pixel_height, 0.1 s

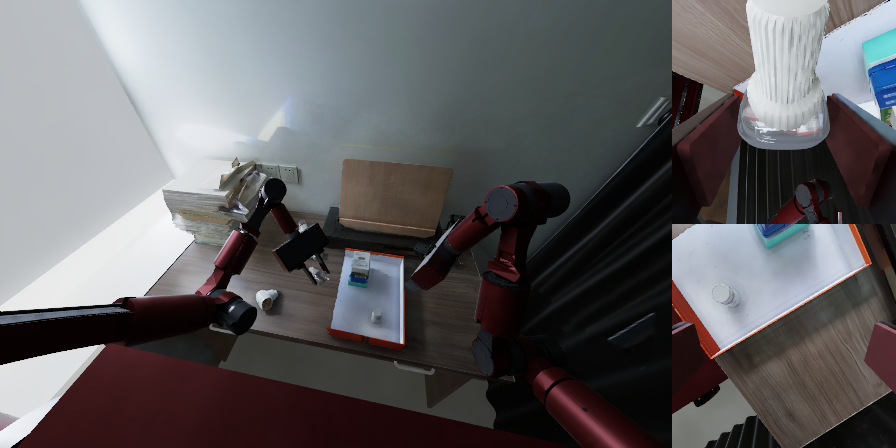R 220 490 355, -15 96 24, 67 -8 74, 92. L -52 602 425, 51 72 -47, 72 -5 70, 45. Base. Head 10 42. Camera 704, 0 67 74, 100 0 0

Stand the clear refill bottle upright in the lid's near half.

R421273214500500500501 L320275099509506495494 B500500500 E500500
